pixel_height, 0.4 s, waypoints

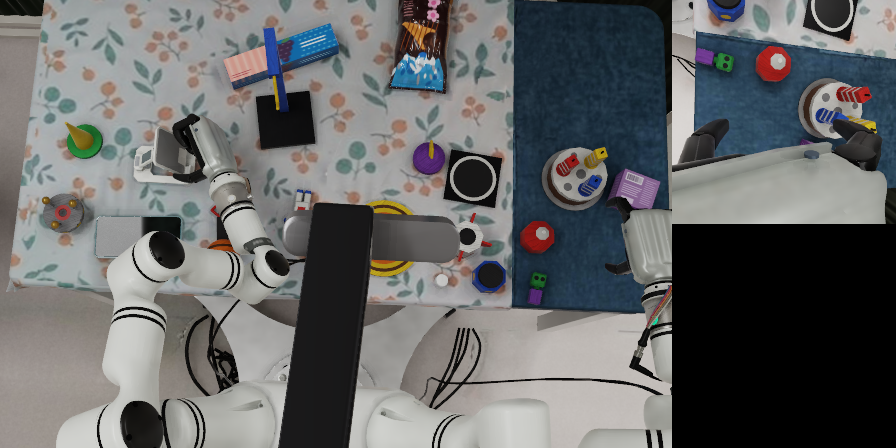R 431 1264 236, -28 93 25, -2 -26 96, 86, tips -2 50 131, -2 152 138, -12 91 82, -30 90 78, -49 95 76. L -277 1395 405, -70 71 4, 5 0 100, 69, tips 15 54 135, 17 140 143, 22 87 83, 39 88 76, 57 95 71. Camera 1449, 0 98 20, 100 0 0

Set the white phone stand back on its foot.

R611234186500500500505t500501500i500499500 L179154052500500499462t500500500m500500500
